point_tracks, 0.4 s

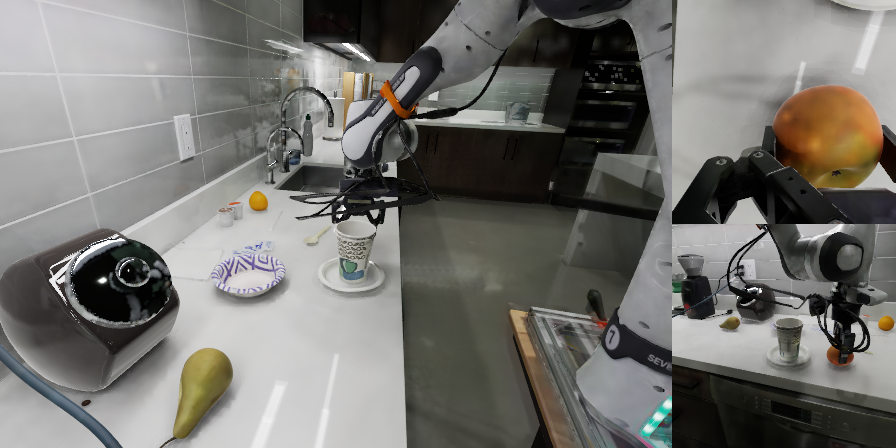R 55 32 907, -4 92 40, -100 -1 -9, 73. Camera 422, 4 -92 -40
0: (359.3, 193.5, 0.859)
1: (373.2, 235.8, 0.911)
2: (339.2, 235.7, 0.903)

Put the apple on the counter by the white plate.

0: (359.4, 193.6, 0.859)
1: (376.2, 236.0, 0.911)
2: (336.5, 236.0, 0.902)
